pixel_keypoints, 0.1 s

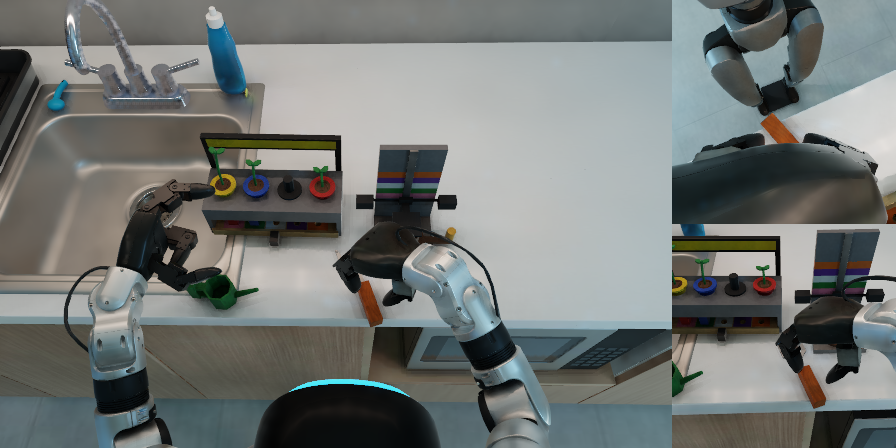R 52 104 717, -16 79 60, -91 -35 23, 38, tips -43 61 122, -41 106 117, -61 44 48. L -167 5 643, 98 -18 -11, -15 -96 24, 98, tips 46 28 120, 50 140 115, 60 45 47. Camera 722, -2 -51 -86

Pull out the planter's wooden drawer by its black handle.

R546508491551608500515596489t500500500 L293529500
